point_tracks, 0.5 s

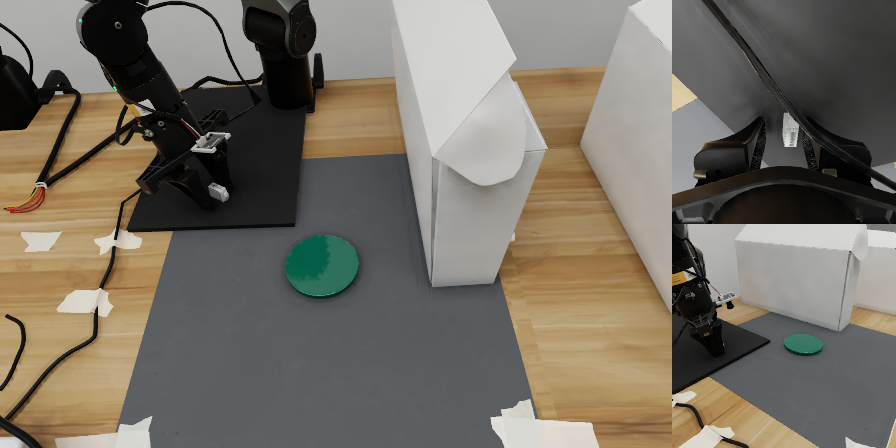R -160 -42 603, 32 70 63, 48 -70 53, 31. Camera 446, -8 -63 -77
0: (164.2, 114.4, 0.527)
1: (202.5, 205.3, 0.590)
2: (226.8, 179.6, 0.617)

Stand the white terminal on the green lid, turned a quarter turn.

0: (167.0, 116.0, 0.531)
1: (209.1, 201.2, 0.599)
2: (225.0, 184.2, 0.617)
